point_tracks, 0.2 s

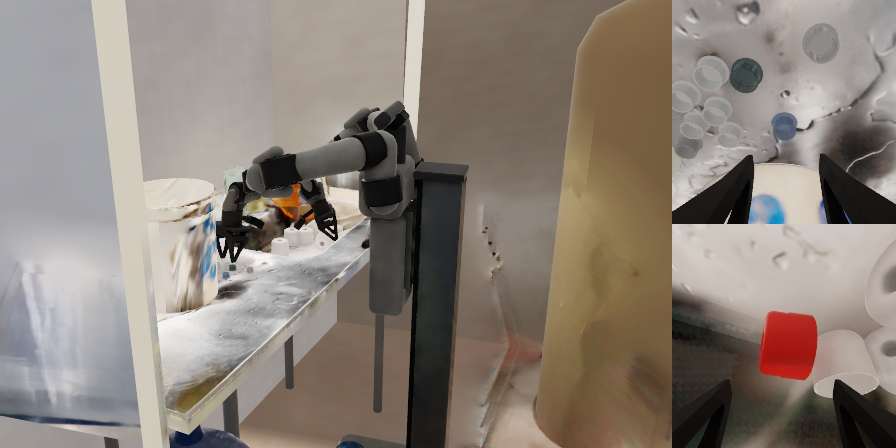R -6 34 2338, 42 84 33, -5 -34 94, 65. L -298 90 1897, -12 97 22, 76 23 -60, 41. Base. Camera 796, 0 -94 -34
0: (319.1, 204.0, 2.298)
1: (334.9, 238.6, 2.298)
2: (333.6, 229.7, 2.378)
10: (232.2, 214.3, 1.870)
11: (235.9, 259.4, 1.878)
12: (221.1, 253.6, 1.915)
base: (0.000, 0.000, 0.000)

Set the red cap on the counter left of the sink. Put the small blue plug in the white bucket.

0: (319.5, 206.7, 2.302)
1: (334.6, 241.5, 2.301)
2: (333.5, 232.5, 2.382)
10: (231.9, 217.5, 1.874)
11: (235.0, 262.5, 1.881)
12: (220.4, 256.6, 1.918)
base: (0.000, 0.000, -0.001)
